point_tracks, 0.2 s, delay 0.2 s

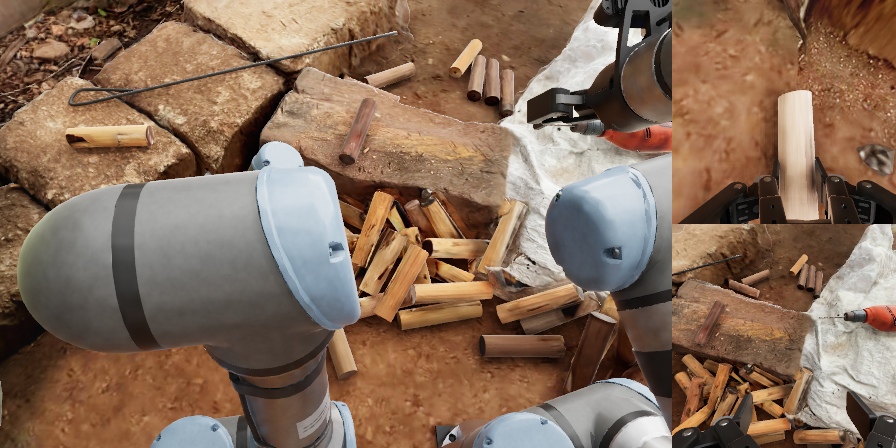R 297 -129 624, -2 2 100, 100 1 2, 87. L -224 58 988, -45 49 75, -2 -84 54, 33. Camera 903, 1 -48 -88
0: (628.2, 95.5, 0.504)
1: (528.4, 121.3, 0.623)
2: (612.6, 122.6, 0.625)
10: (242.3, 223.5, 0.898)
11: (225.4, 241.5, 1.002)
12: (222.8, 264.7, 0.973)

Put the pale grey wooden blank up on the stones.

10: (238.0, 212.6, 0.860)
11: (220.0, 239.5, 0.956)
12: (219.0, 248.5, 0.945)
